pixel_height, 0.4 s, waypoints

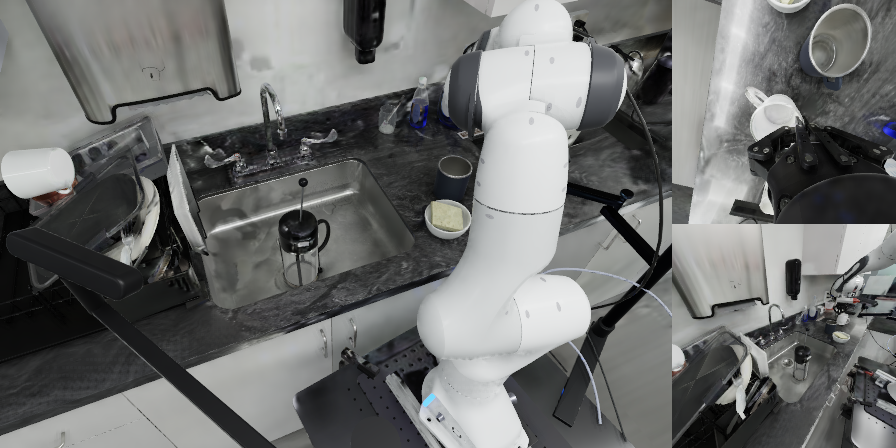R 440 739 931, 4 100 0, -69 3 72, 5. Camera 863, 0 75 66, 100 0 0

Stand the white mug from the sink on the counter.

R495155091499504505495
